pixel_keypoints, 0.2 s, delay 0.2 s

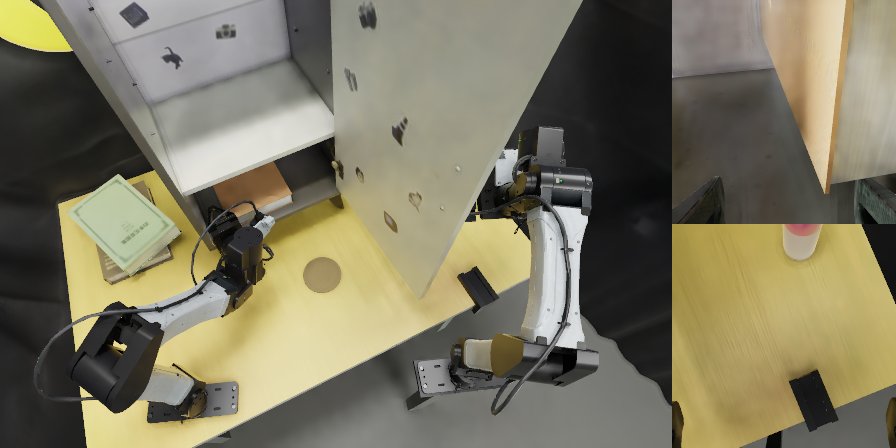R 308 -38 787, -3 5 100, 100 -6 4, 98. L -278 -11 918, -55 -63 55, 7 61 79, 63. Camera 971, -2 -50 -87

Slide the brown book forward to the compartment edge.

R681461500622474500681469500 L425532504410494503401463509
